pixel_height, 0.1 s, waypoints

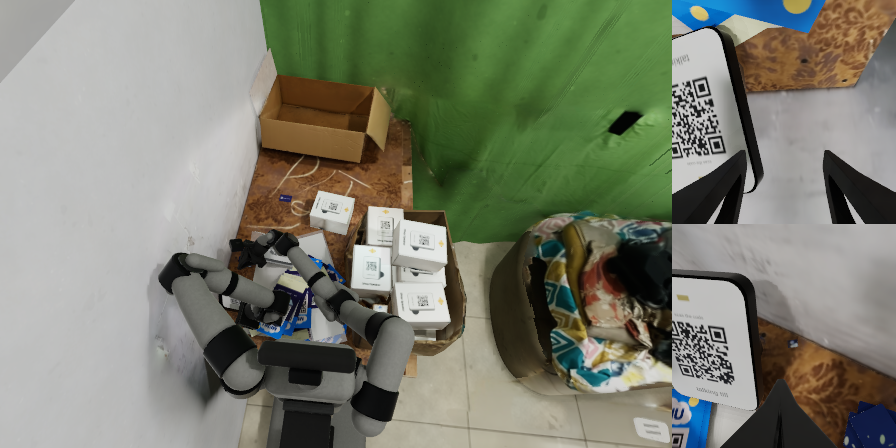R -318 1177 518, -67 60 -44, -43 17 89, 0. L -291 1161 334, -62 79 2, -10 -5 -99, 48. Camera 1298, 2 86 51, 100 -2 0

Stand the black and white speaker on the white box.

R239268126497498501500 L238319138498500501501
